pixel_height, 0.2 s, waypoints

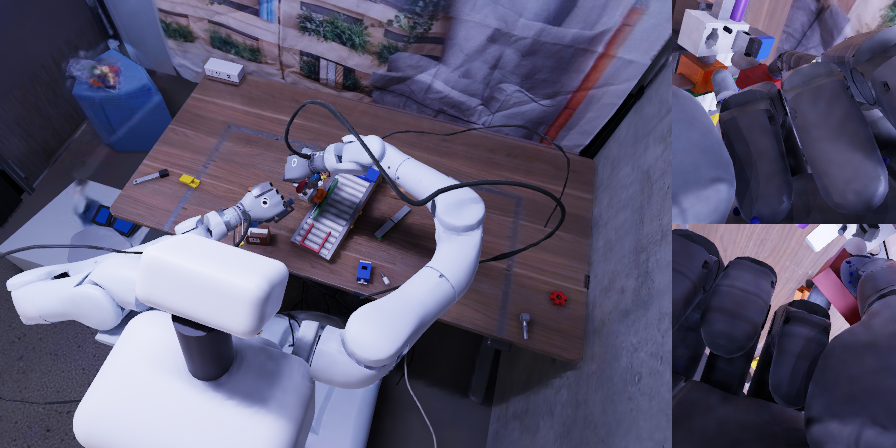R -100 1054 767, 11 93 35, 87 7 -48, 11, tips -45 -154 235, -43 -172 236, -19 -135 144, 4 -133 146, 21 -137 140. L -167 1083 709, -5 72 70, 71 -47 53, 63, tips -89 129 217, -89 205 217, -35 142 113, -14 142 110, 7 145 107. Camera 1221, 0 86 51, 100 0 0

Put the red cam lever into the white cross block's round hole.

R303185158501500497489m500500500 L279206138500500500503t500500500i500500500m500500500
